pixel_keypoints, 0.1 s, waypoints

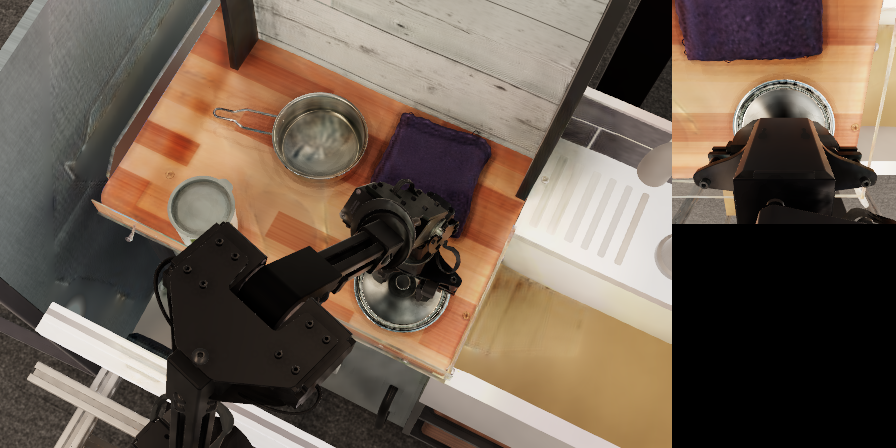R 66 51 882, 0 36 93, 89 42 -16, 31. Camera 865, 0 -35 -94

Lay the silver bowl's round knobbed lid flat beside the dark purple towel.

R581508488537552491601599488
